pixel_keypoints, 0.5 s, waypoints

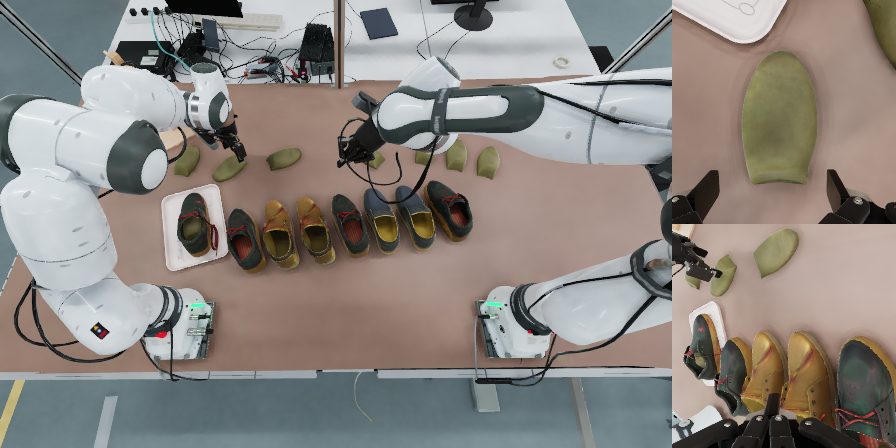R 14 -177 770, -58 36 73, 81 18 56, 0. L -400 -272 1041, -12 46 88, -72 -65 24, 88. Camera 931, -1 -35 -94

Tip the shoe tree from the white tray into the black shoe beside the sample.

R532373500502408500507411500 L392362508390384508410410505
